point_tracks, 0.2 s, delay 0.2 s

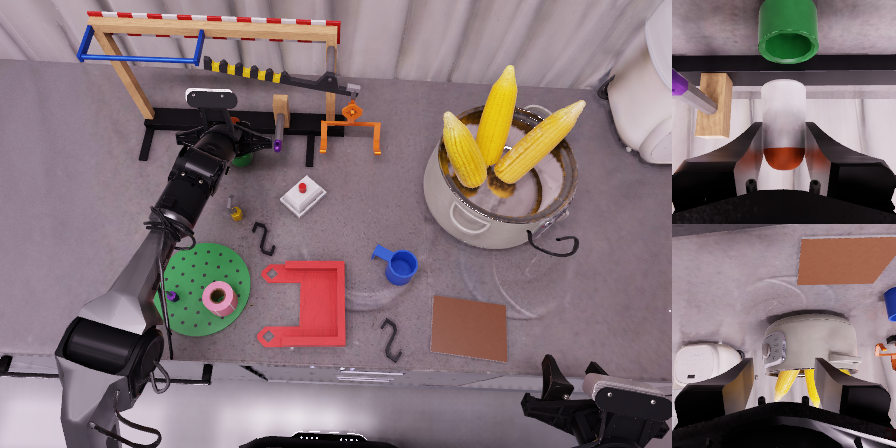R 318 197 581, 11 -49 87, -99 -16 3, 54. L -191 -180 806, 1 -48 88, -100 -4 -1, 30. Camera 772, 2 -40 -91
0: (611.5, 454.7, 0.477)
1: (599.1, 374.5, 0.580)
2: (544.2, 365.5, 0.582)
10: (218.2, 148.7, 0.701)
11: (220.8, 127.4, 0.806)
12: (247.4, 128.5, 0.806)

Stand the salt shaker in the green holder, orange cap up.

0: (611.4, 454.7, 0.477)
1: (599.2, 374.6, 0.580)
2: (544.0, 365.4, 0.582)
10: (218.9, 153.2, 0.711)
11: (228.8, 134.3, 0.818)
12: (239.4, 134.7, 0.819)
